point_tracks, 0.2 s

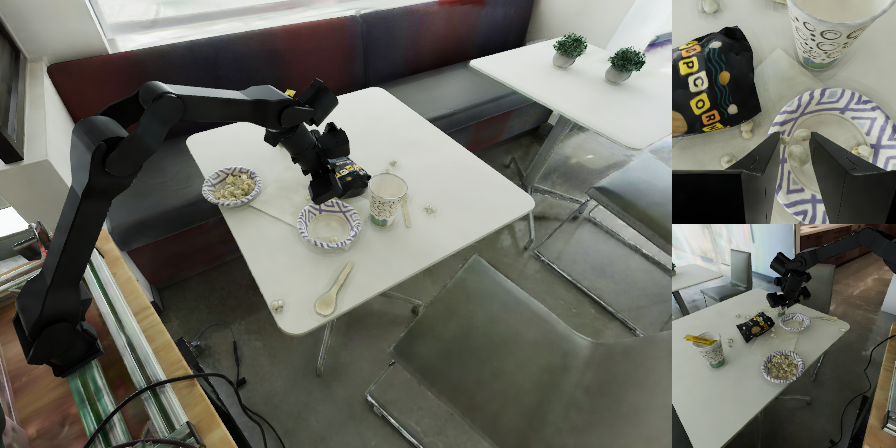R -12 -91 752, 42 45 79, 26 77 -58, 19. Camera 622, 3 -66 -75
0: (305.2, 150.9, 0.657)
1: (328.8, 178.0, 0.763)
2: (333.1, 190.0, 0.741)

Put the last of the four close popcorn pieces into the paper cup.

0: (332.8, 154.3, 0.636)
1: (358.3, 172.5, 0.742)
2: (367.3, 183.0, 0.720)
